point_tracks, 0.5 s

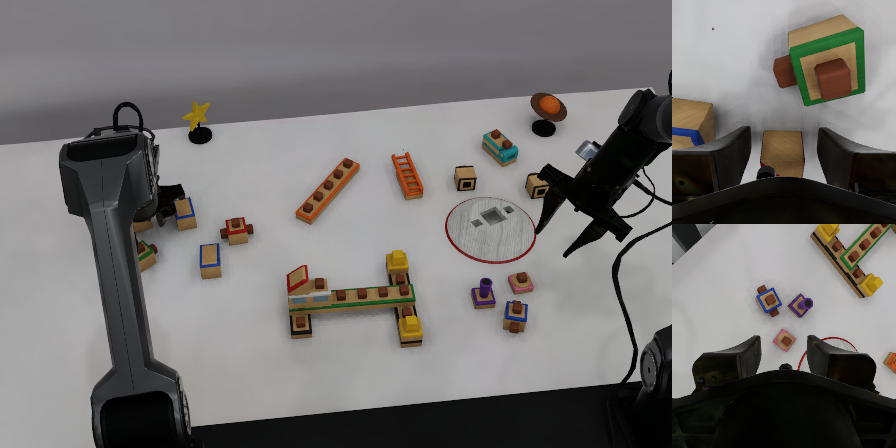R 315 18 1207, -38 69 61, -74 -63 24, 44. L -321 -1 1403, -15 41 90, -90 33 -30, 54. Camera 1047, 0 -68 -73
0: (606.1, 175.3, 1.134)
1: (575.2, 250.5, 1.200)
2: (539.4, 222.3, 1.215)
10: (137.3, 190.9, 1.295)
11: (120.1, 230.8, 1.392)
12: (163.1, 216.2, 1.414)

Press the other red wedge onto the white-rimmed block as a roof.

0: (605.9, 175.3, 1.134)
1: (575.1, 250.6, 1.200)
2: (539.2, 222.2, 1.215)
10: (137.3, 190.8, 1.295)
11: (135.9, 225.2, 1.400)
12: (147.6, 221.2, 1.406)
